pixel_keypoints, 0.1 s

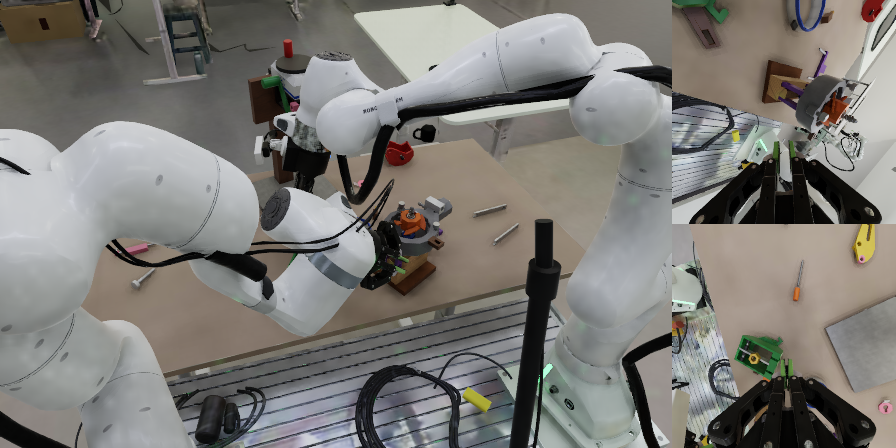R -84 -26 1059, -24 79 56, -10 -60 80, 5. L 125 80 950, 63 29 72, 31 -94 10, 18. Camera 834, 0 -75 -66

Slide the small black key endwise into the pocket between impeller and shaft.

R485406495470481491469474487 L527537500566545500560576500
